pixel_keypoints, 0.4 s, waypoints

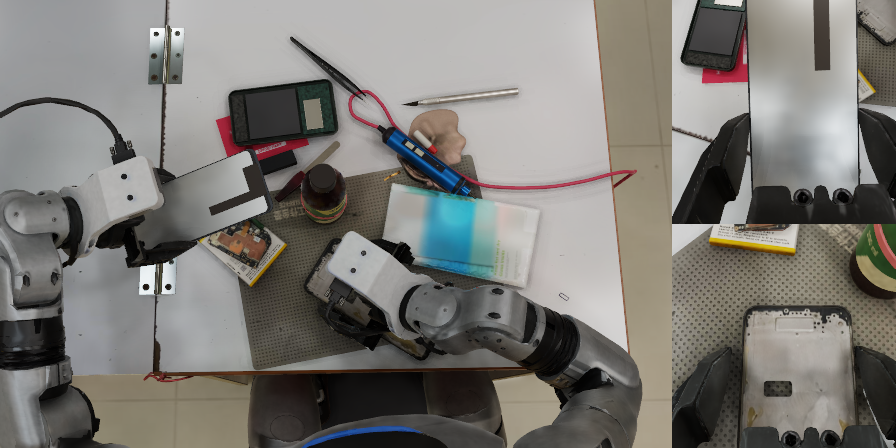R 10 64 902, -61 -19 77, 51 -83 21, 83. L -168 -13 831, 69 -10 72, 34 92 -20, 72. Camera 905, 0 -23 -97

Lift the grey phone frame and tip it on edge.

R580624504490625507526538501 L237498500353532502331431498
